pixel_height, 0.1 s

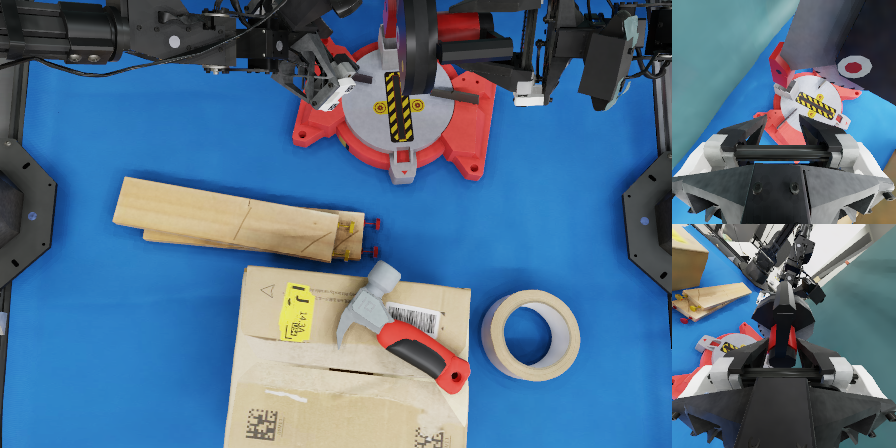R 141 586 349, -98 18 10, -6 -72 69, 44. L 6 668 374, 56 73 38, 56 0 -83, 53. Camera 784, 1 97 23, 100 -1 0

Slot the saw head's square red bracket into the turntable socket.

R464035195498500500476 L338050116500500500501
